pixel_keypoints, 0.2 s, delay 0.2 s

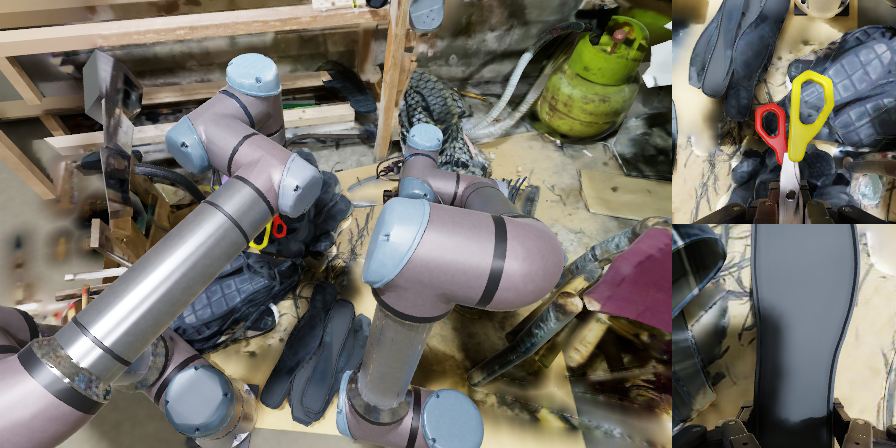R 196 -23 1139, -1 55 84, -99 -10 6, 63. L -130 -55 845, -2 53 85, -100 -9 2, 17. Camera 1001, 2 -53 -85

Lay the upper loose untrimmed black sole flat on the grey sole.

R574456513575494513560492511 L432405500435460500444461500
